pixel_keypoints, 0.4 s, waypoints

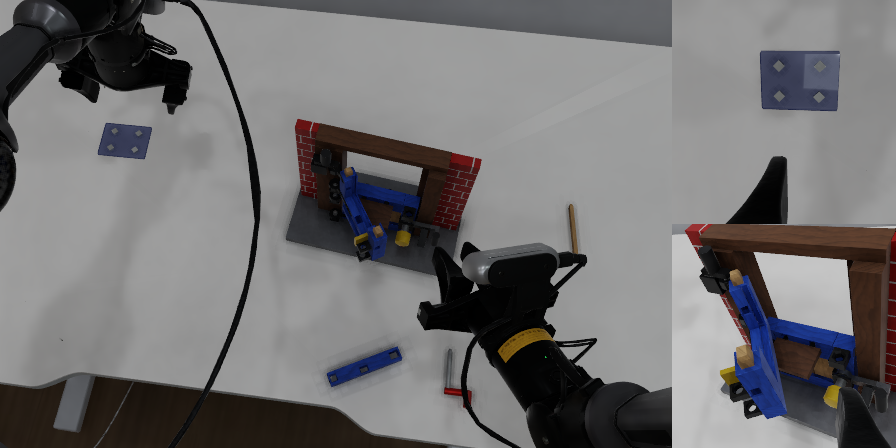R 126 36 762, -33 -59 73, 94 -12 33, 26. L -243 -154 877, -13 29 95, 99 14 9, 86. Camera 886, 0 -40 -92

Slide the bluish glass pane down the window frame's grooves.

R678673500598556499641547501 L250276614319361589237349604
